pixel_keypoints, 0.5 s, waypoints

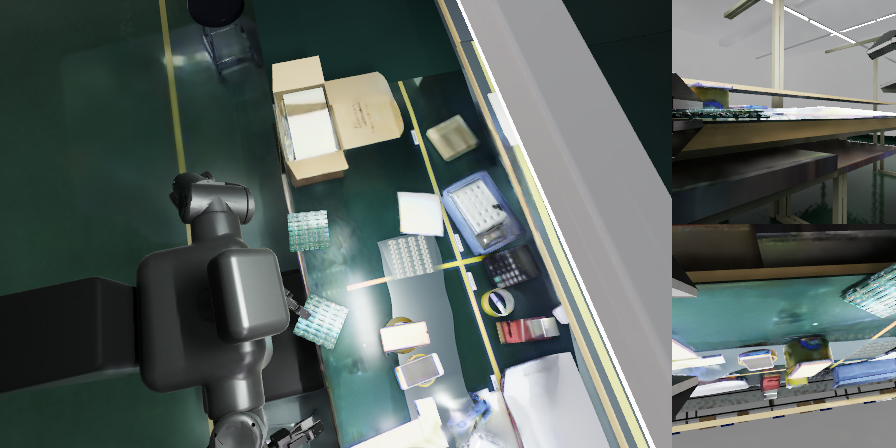R -57 556 1007, 84 -30 46, 38 -29 -88, 58. L -99 294 1174, 81 56 -19, 0 32 95, 8. Camera 1213, 0 -32 -95

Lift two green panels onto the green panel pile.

R440836500475794504485802496 L440601488469635485469635492
